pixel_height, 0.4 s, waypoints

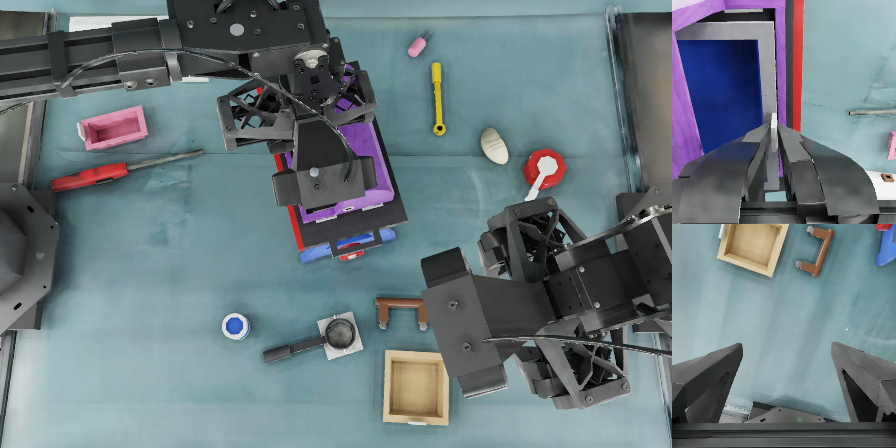R 151 515 57, -17 99 -4, -28 -1 96, 60. L -44 607 256, -11 99 -3, -96 -12 -26, 3. Camera 783, 0 97 26, 100 0 0

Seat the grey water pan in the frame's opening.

R507313268500500500500 L291149163502500493497
